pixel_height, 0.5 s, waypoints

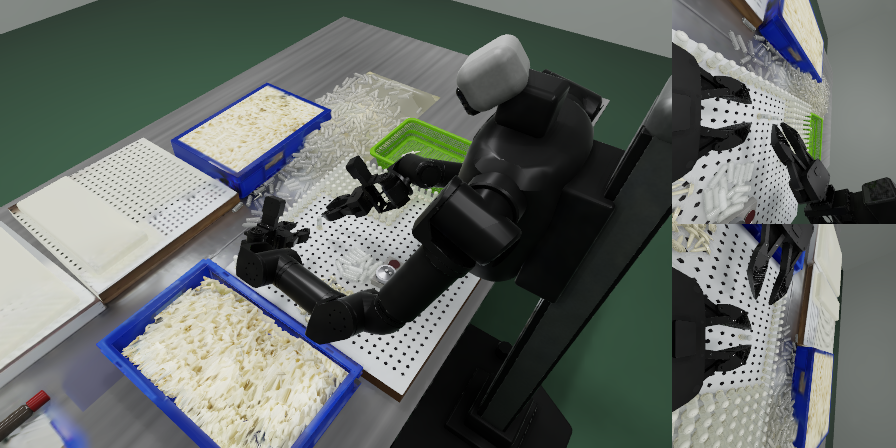R -25 986 983, -72 61 32, 41 0 91, 29. L -102 990 916, 40 50 77, 88 0 -47, 35. Camera 1075, 0 73 69, 100 0 0

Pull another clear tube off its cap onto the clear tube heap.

R320221034501500500501 L300228084500500500501
